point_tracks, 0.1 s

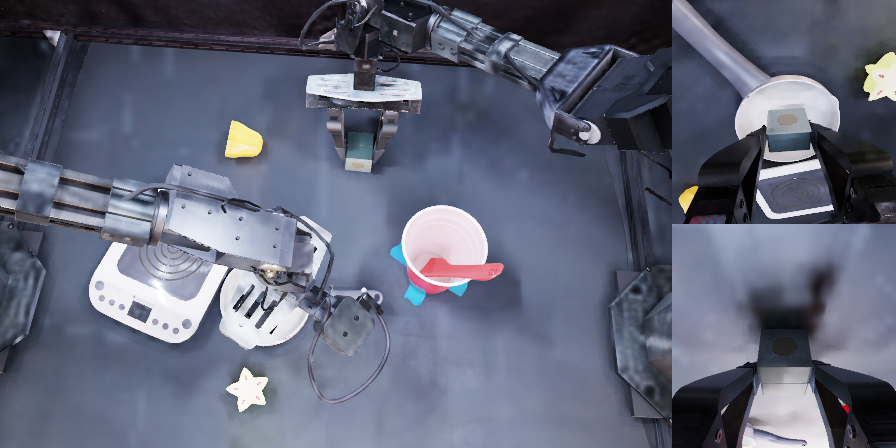R 33 -101 841, -3 74 68, 100 6 -2, 36. L -74 91 722, -8 34 94, -55 77 -33, 36. Camera 761, 2 -38 -92
0: (364.9, 76.6, 0.760)
1: (339.8, 151.7, 0.842)
2: (379.1, 154.0, 0.841)
10: (273.6, 272.3, 0.610)
11: (261.9, 317.2, 0.713)
12: (288.8, 279.8, 0.731)

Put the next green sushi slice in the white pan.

0: (364.9, 76.6, 0.760)
1: (352.3, 152.5, 0.841)
2: (366.4, 153.4, 0.841)
10: (274.0, 277.7, 0.623)
11: (270.2, 308.7, 0.732)
12: (279.5, 295.7, 0.739)
